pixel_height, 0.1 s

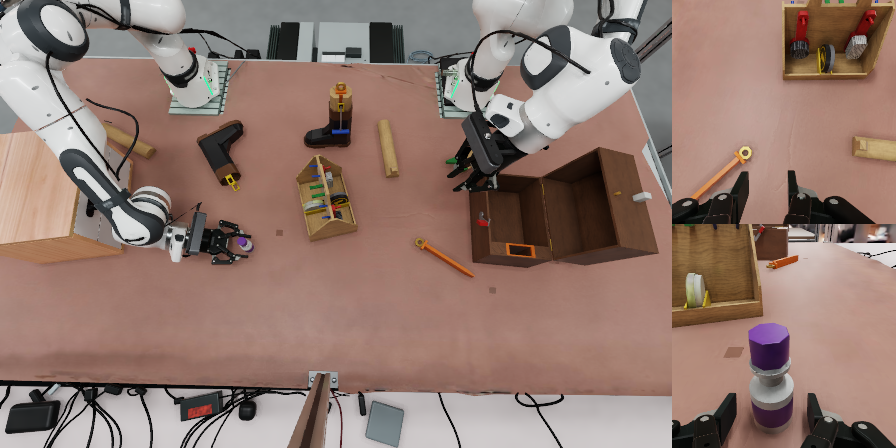R -286 921 238, 90 42 -4, -5 1 -100, 63. L 295 651 333, -36 93 -8, -22 0 97, 36. Camera 936, 0 95 32, 100 0 0

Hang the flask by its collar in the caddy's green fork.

R247247017499501500501 L456181285500500500499
